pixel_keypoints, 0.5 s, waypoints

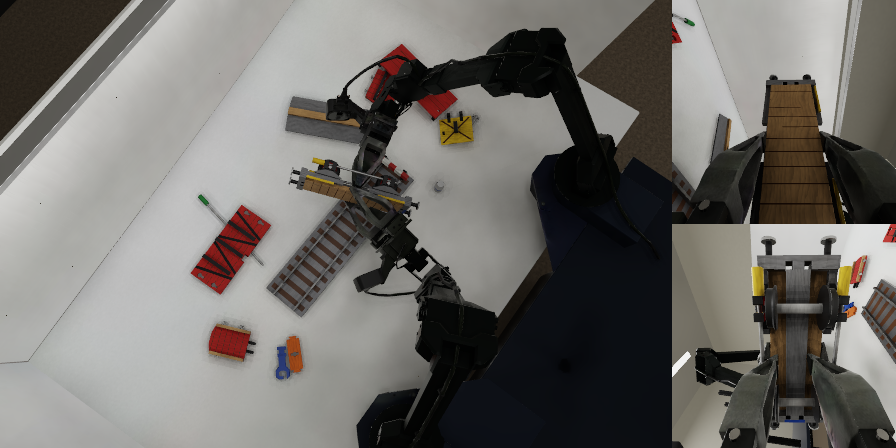R 43 -75 1120, -38 89 -25, -14 22 97, 32. L 34 -47 1116, -71 -70 5, 14 -22 -97, 62. Camera 1280, 0 -21 -98

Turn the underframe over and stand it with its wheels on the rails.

R563302519541375523536387517 L565530500520458519517466483
